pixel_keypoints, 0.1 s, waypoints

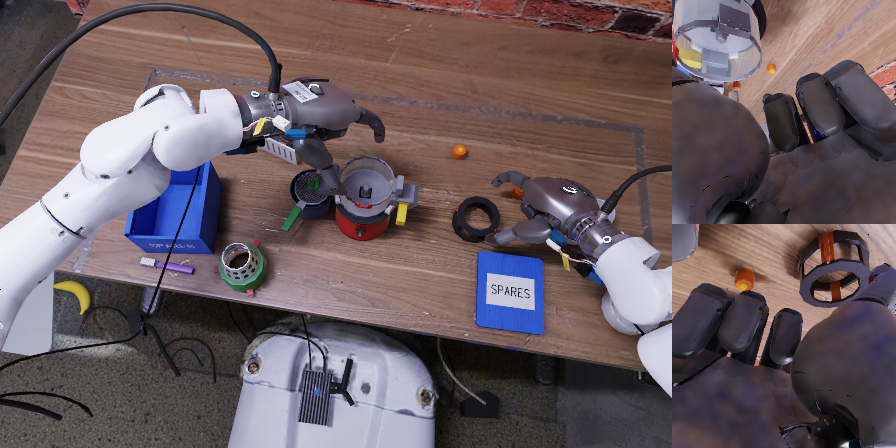R 290 -15 804, -33 26 91, -25 90 -35, 92, tips -64 -112 232, -66 -221 232, -20 -138 138, 3 -141 131, 16 -149 122. L 25 -93 709, 23 50 83, 51 -79 33, 93, tips -83 120 213, -86 228 212, -36 150 119, -14 155 117, 2 161 108. Camera 810, 0 -36 -93

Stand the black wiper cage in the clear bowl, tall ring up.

R704462528659451524651538523t500499500i500501500r500500500 L499329498534369500497454498t500500500i500499500
